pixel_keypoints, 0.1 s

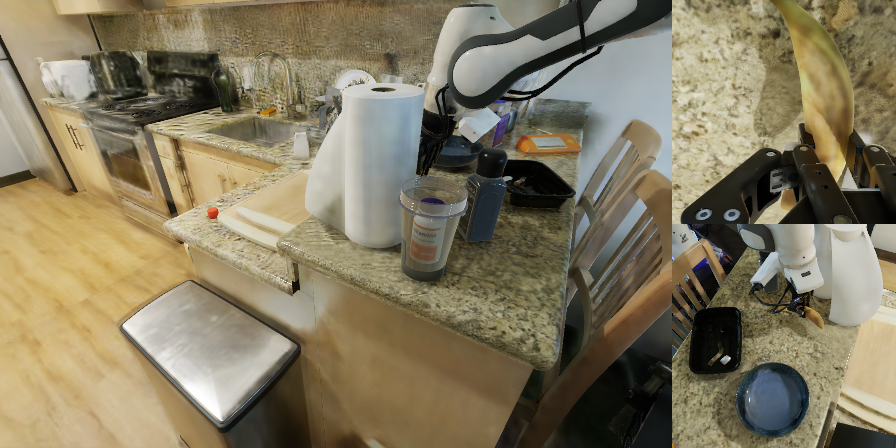R 195 -106 764, -12 77 63, -62 43 -65, 28. Camera 377, -2 -85 -53

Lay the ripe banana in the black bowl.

R608337564596401558588410568
